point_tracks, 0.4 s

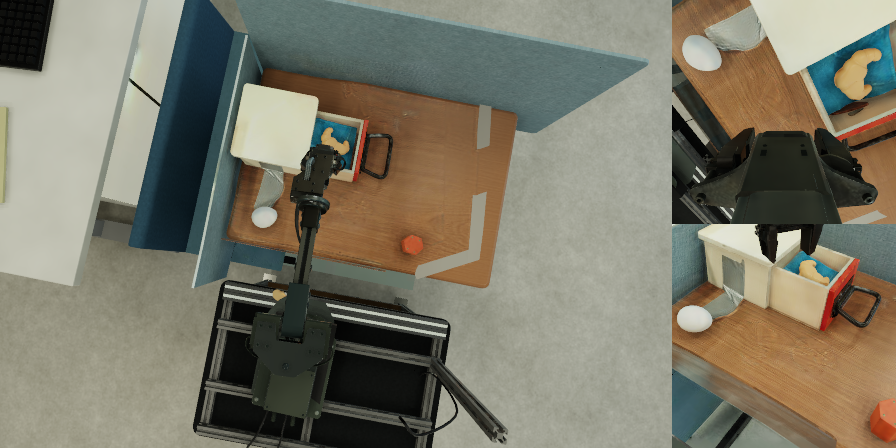R -25 -80 811, -1 11 99, 62 -78 9, 55. Camera 959, 0 -7 -100
0: (321.2, 166.5, 0.691)
1: (310.3, 197.0, 0.807)
2: (335.1, 166.7, 0.814)

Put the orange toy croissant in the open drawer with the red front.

0: (319.8, 175.4, 0.682)
1: (308.7, 203.8, 0.799)
2: (334.3, 172.6, 0.805)
